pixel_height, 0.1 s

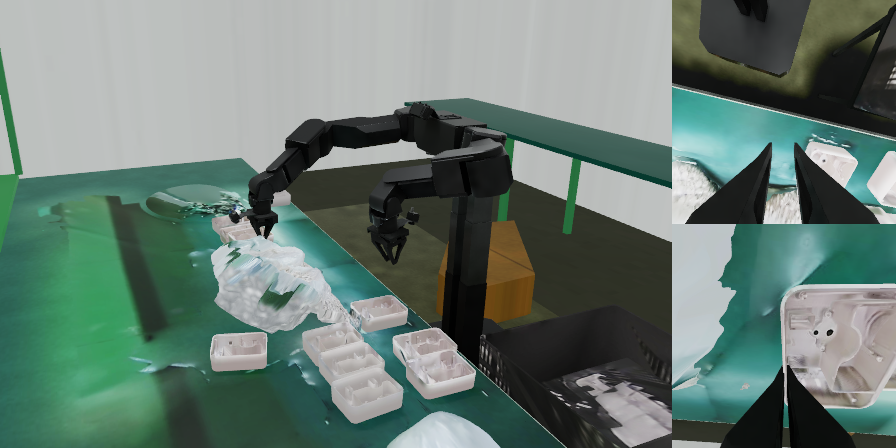R -228 703 1785, 0 100 -1, -50 1 87, 2. L 149 655 1521, 14 99 10, 59 0 -81, 25. Camera 765, 0 34 94, 100 0 0

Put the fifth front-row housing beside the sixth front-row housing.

R261245042501505501498 L391258110500500500501
